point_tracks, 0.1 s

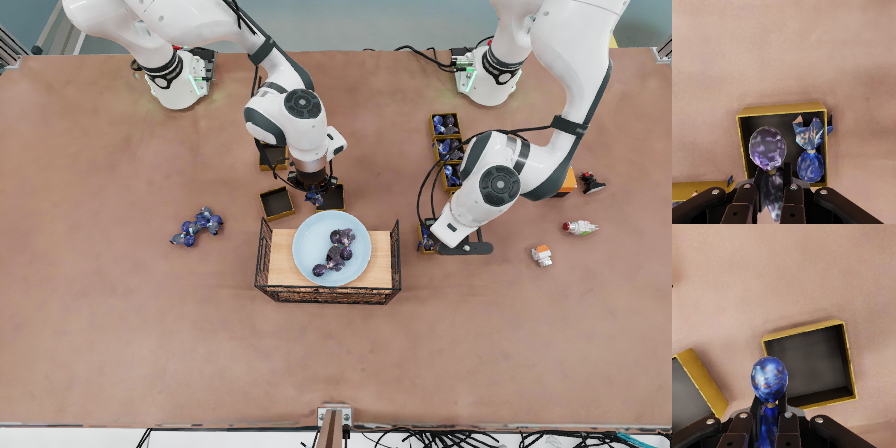R -61 -86 950, 2 39 92, 99 14 -8, 16. L 289 16 917, 2 24 97, -100 1 1, 18. Camera 934, -2 -35 -94
0: (311.0, 170.6, 0.840)
1: (308.4, 192.6, 0.952)
2: (320.8, 194.4, 0.949)
10: (456.7, 218.8, 0.800)
11: (435.2, 230.0, 0.917)
12: (449.1, 229.8, 0.917)

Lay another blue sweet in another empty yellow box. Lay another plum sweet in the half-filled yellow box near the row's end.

0: (318.7, 173.6, 0.845)
1: (317.9, 194.9, 0.957)
2: (324.9, 195.2, 0.957)
10: (457.3, 217.7, 0.798)
11: (439.0, 229.1, 0.915)
12: (446.4, 228.9, 0.915)
